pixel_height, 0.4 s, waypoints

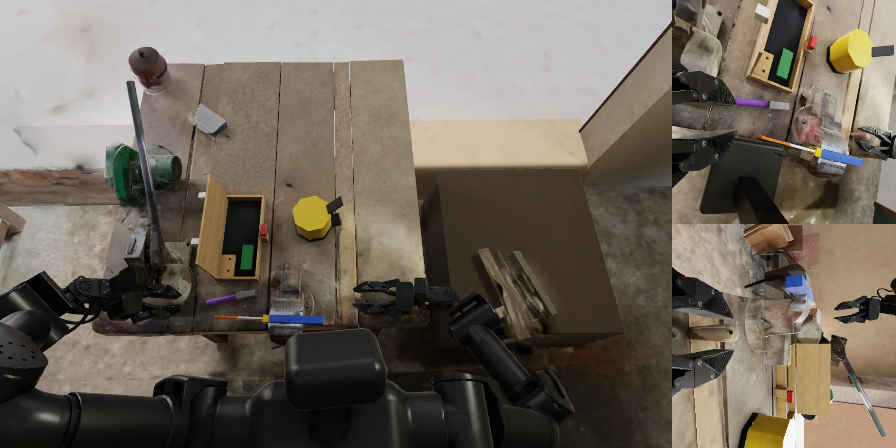R 55 1186 300, -97 22 7, 7 0 100, 37. L -397 1036 249, 51 85 14, 27 0 -96, 29. Camera 1265, 0 91 41, 100 0 0

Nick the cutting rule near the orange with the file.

R357298078500500500463 L175303228500500500501
